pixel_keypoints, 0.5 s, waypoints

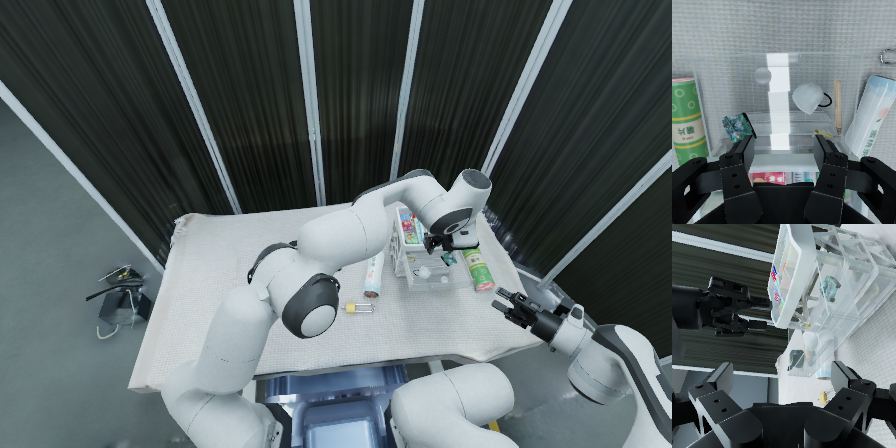R 463 211 886, -69 -44 57, 26 58 77, 85. L 332 81 980, 2 57 82, -100 6 -2, 53. Camera 1078, -3 -63 -77

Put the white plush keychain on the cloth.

R738647417689593440684623433 L614508498593540499613538499
